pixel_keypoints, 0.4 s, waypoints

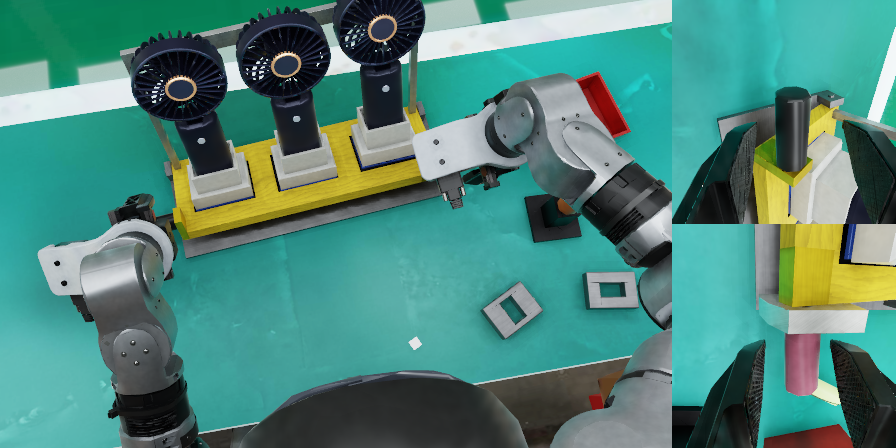R 144 -70 719, -22 15 96, -28 -96 9, 34. L -201 -1 681, -14 -28 95, -22 -93 -31, 47. Camera 731, 0 -25 -97

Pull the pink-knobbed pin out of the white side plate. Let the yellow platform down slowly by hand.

R698341452650428461635351461 L290567457300460464321556466
